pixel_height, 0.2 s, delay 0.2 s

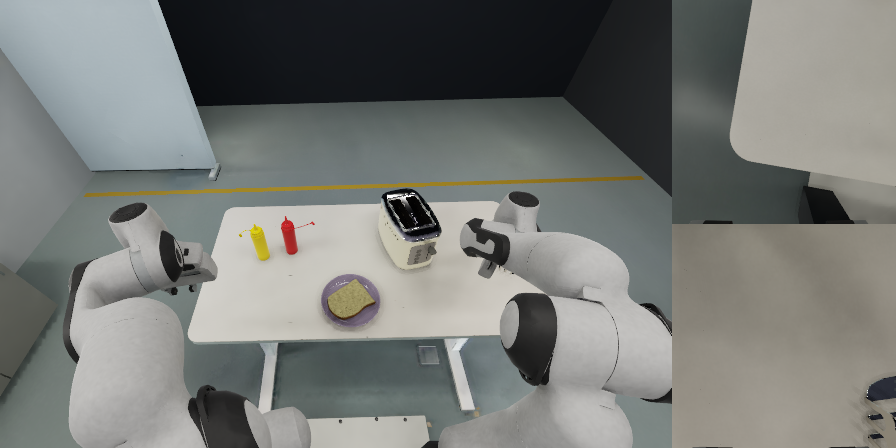R 470 822 595, 6 100 7, 54 -9 84, 35. L -411 709 430, 0 100 -1, 98 0 18, 35. Camera 961, -1 74 68, 100 2 0

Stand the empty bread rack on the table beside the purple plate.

R505254134495492503501 L183289251500500500501
